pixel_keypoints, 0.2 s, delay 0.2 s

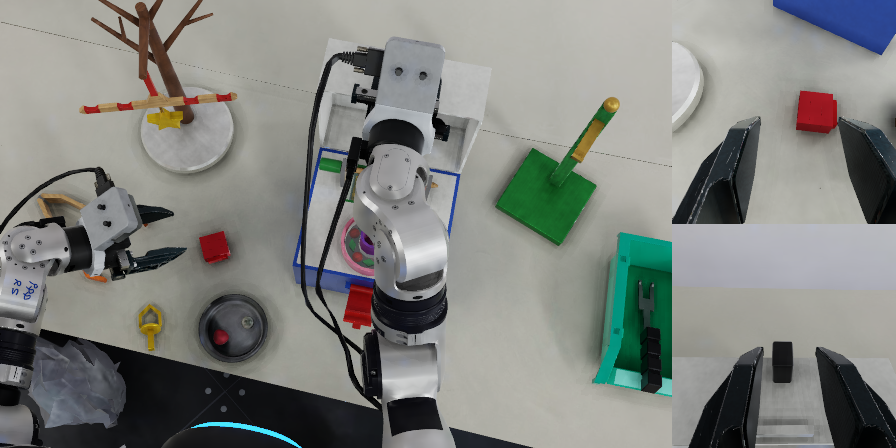R 73 -157 753, 18 -79 59, 98 19 -6, 29. L -196 11 927, 80 -14 59, 39 87 -31, 44. Camera 946, 0 -31 -95

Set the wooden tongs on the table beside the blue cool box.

R611464482582302473644309474 L206536480319522486290454487
